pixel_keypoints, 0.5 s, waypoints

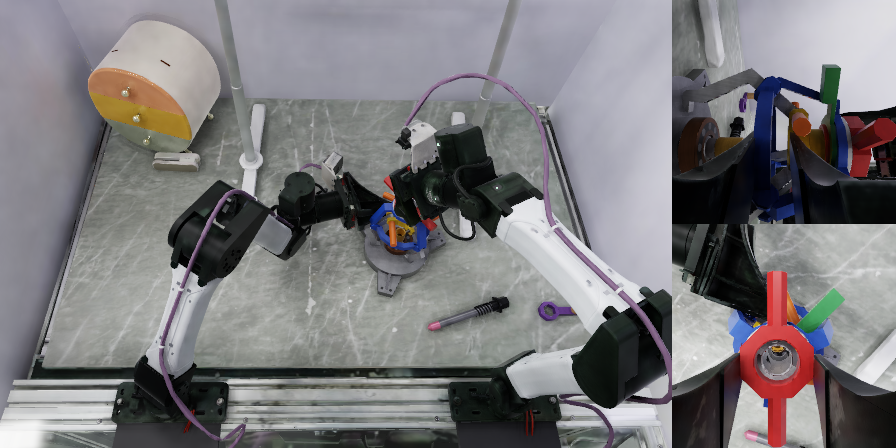R 139 -44 908, -45 -15 88, 80 -51 32, 56. L 102 -31 997, 96 -23 18, 4 -50 -86, 26. Camera 954, 4 -51 -86

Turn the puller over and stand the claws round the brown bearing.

R616476499568471507582456493 L495498506551474518549482496
